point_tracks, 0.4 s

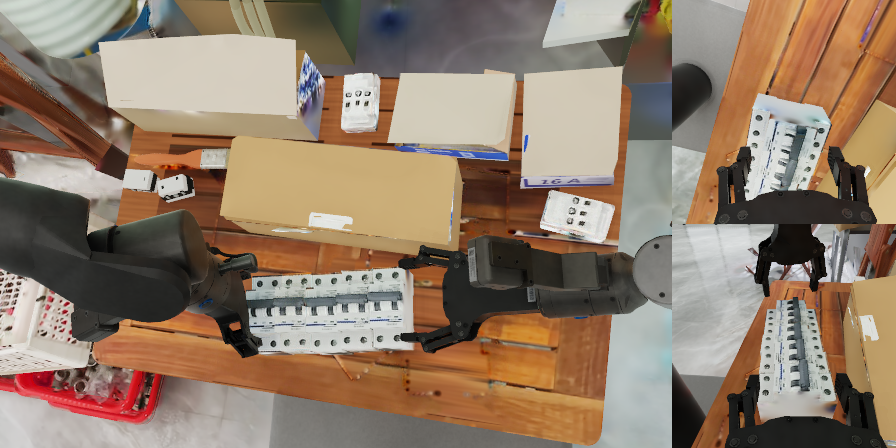R 80 81 773, -86 13 49, 0 -97 25, 71. L -100 95 816, 19 27 94, -20 -93 30, 72. Camera 866, -27 -24 -93
0: (522.3, 290.7, 0.714)
1: (412.5, 343.4, 0.762)
2: (409.9, 258.3, 0.785)
10: (209.3, 288.8, 0.702)
11: (240.4, 269.8, 0.830)
12: (253.7, 348.6, 0.802)

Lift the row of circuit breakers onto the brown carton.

0: (522.2, 290.2, 0.714)
1: (412.1, 342.9, 0.762)
2: (409.8, 257.0, 0.784)
10: (219.5, 277.2, 0.705)
11: (229.0, 272.0, 0.833)
12: (262.6, 342.7, 0.801)
